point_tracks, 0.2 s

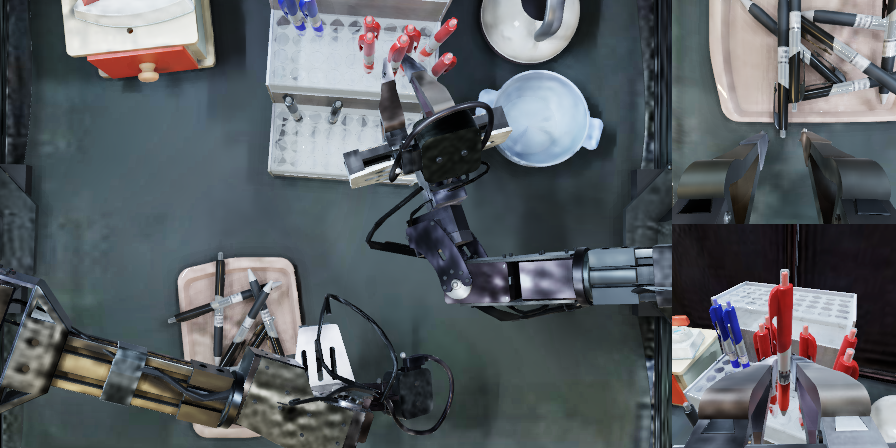R 58 -147 622, -28 -95 16, 96 -28 2, 9. L -33 184 788, -14 4 99, -10 -99 2, 26. Camera 852, 1 -2 -100
0: (436.6, 187.4, 0.602)
1: (382.9, 72.2, 0.621)
2: (412.4, 63.7, 0.622)
10: (320.2, 401.6, 0.669)
11: (306.2, 359.1, 0.788)
12: (310.1, 397.8, 0.787)

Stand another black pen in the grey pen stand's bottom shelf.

0: (435.2, 188.0, 0.608)
1: (386.8, 72.6, 0.628)
2: (406.9, 66.7, 0.628)
10: (317.2, 401.6, 0.675)
11: (303.8, 358.4, 0.794)
12: (307.5, 397.1, 0.793)
